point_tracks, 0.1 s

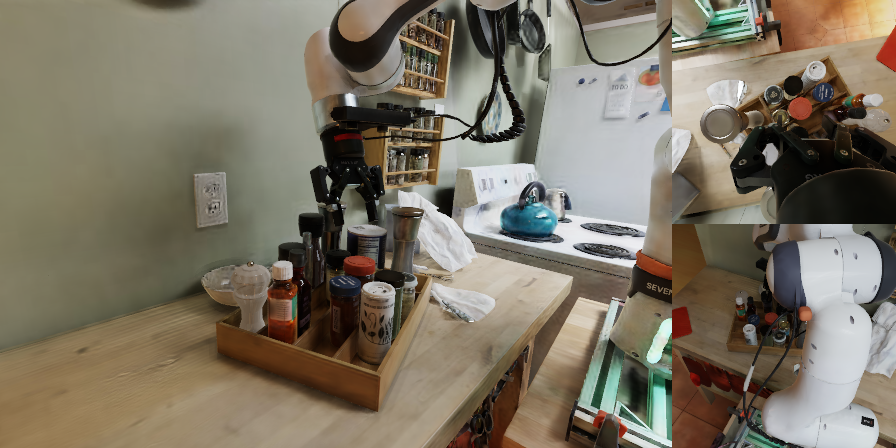R 38 -6 600, 18 98 -8, -82 11 -56, 72. Camera 327, 3 -97 -24
0: (344.7, 156.1, 0.610)
1: (376.5, 218.2, 0.626)
2: (335.7, 223.5, 0.575)

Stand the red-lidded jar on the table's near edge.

0: (348.2, 172.7, 0.613)
1: (378.9, 235.7, 0.618)
2: (332.8, 240.0, 0.581)
